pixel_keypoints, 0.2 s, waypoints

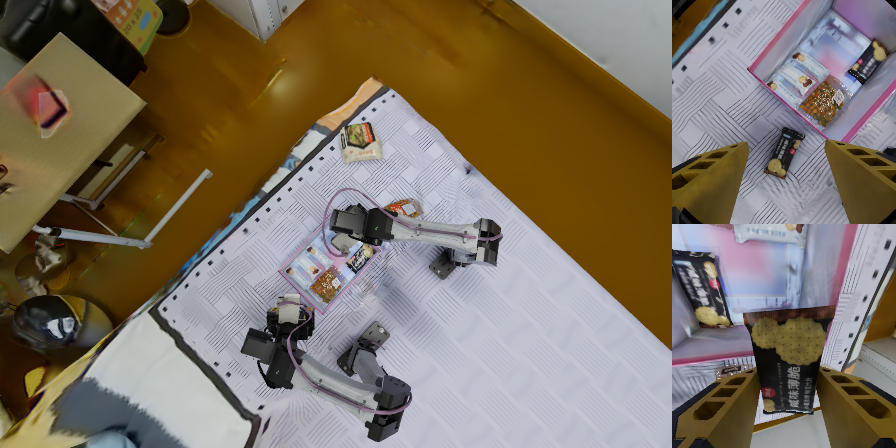R 56 -5 939, -17 -8 98, -74 -65 -18, 51. L -128 258 887, 0 -33 94, 100 1 1, 78. Camera 1085, 0 -12 -99

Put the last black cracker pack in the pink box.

R519517486513516487499496481 L446685491473647490441636494
